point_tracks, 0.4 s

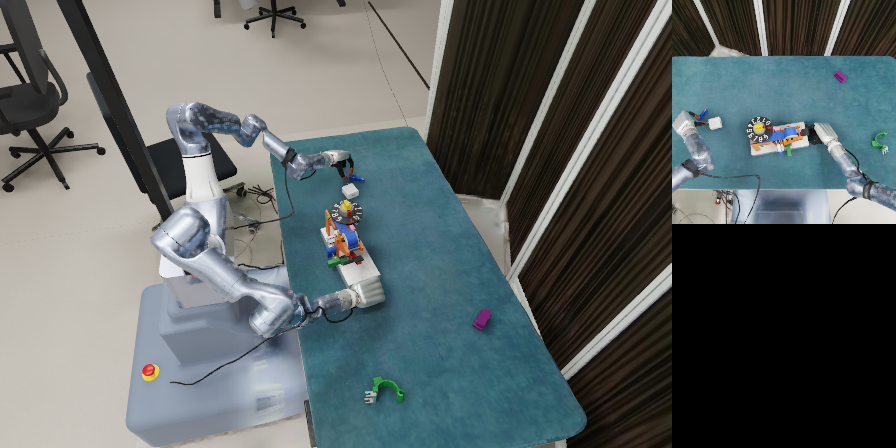R 78 202 1324, -30 -23 93, 93 -27 23, 0, tips -16 102 94, -38 109 128, -34 77 77, -48 82 64, -65 80 58. L 51 -194 1641, 47 74 48, 43 -67 61, 29, tips -5 98 116, 12 119 146, 13 82 71, 32 78 72, 49 80 66. Camera 1142, -1 -67 -75
0: (374.3, 300.7, 1.213)
1: (357.2, 286.8, 1.322)
2: (362.8, 284.9, 1.327)
3: (-0.016, 0.102, 0.094)
4: (-0.038, 0.109, 0.128)
5: (-0.034, 0.077, 0.077)
6: (-0.048, 0.082, 0.064)
7: (-0.065, 0.080, 0.058)
10: (334.6, 151.3, 1.584)
11: (351.1, 172.3, 1.656)
12: (346.1, 179.5, 1.626)
13: (-0.005, 0.098, 0.116)
14: (0.012, 0.119, 0.146)
15: (0.013, 0.082, 0.071)
16: (0.032, 0.078, 0.072)
17: (0.049, 0.080, 0.066)

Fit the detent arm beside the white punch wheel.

0: (372.9, 298.8, 1.218)
1: (355.6, 285.0, 1.327)
2: (361.2, 283.1, 1.331)
4: (-0.037, 0.108, 0.127)
5: (-0.034, 0.078, 0.077)
10: (335.5, 149.6, 1.595)
11: (352.2, 169.1, 1.674)
12: (347.1, 177.9, 1.638)
13: (-0.005, 0.097, 0.118)
14: (0.012, 0.120, 0.146)
